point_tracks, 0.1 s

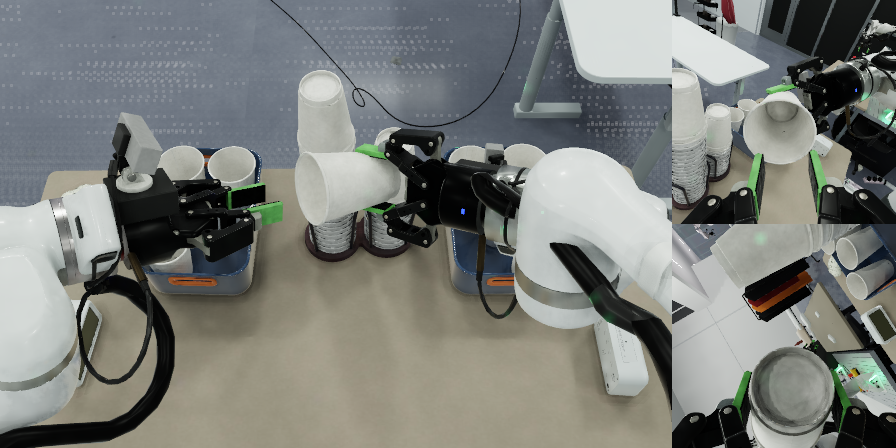R 35 -59 813, -86 -22 47, 1 91 42, 68. L -82 -23 739, 87 -22 44, 48 49 -72, 44. Camera 1058, -2 -55 -83
0: (454.2, 195.8, 0.756)
1: (364.6, 143.4, 0.794)
2: (363.7, 209.4, 0.831)
10: (159.7, 226.3, 0.687)
11: (275.6, 217.0, 0.716)
12: (253.1, 190.8, 0.762)

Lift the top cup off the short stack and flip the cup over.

0: (455.7, 194.9, 0.755)
1: (365.8, 142.8, 0.793)
2: (365.0, 208.9, 0.830)
10: (159.7, 226.2, 0.687)
11: (275.7, 217.0, 0.716)
12: (253.2, 190.7, 0.762)
